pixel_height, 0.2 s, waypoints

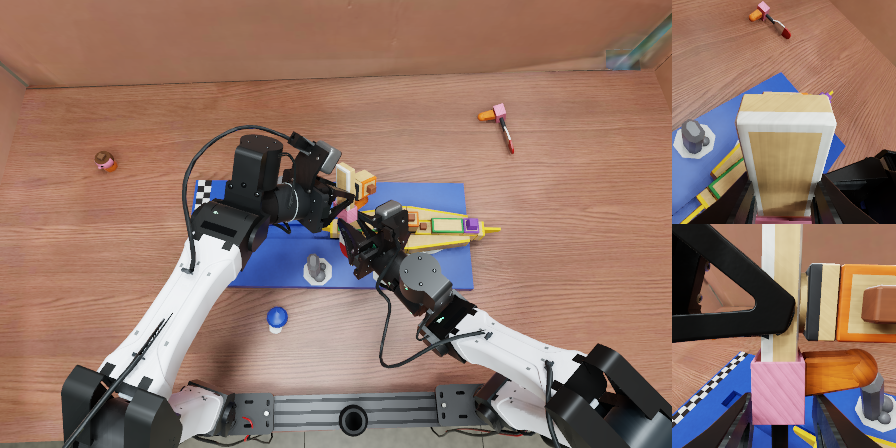R 23 708 274, -60 16 79, 79 29 54, 34. L 8 665 304, 76 54 37, 62 -41 -67, 31. Camera 909, 0 93 36, 100 0 0

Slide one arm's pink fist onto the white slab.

R350227189497498497501 L344192250502501498486
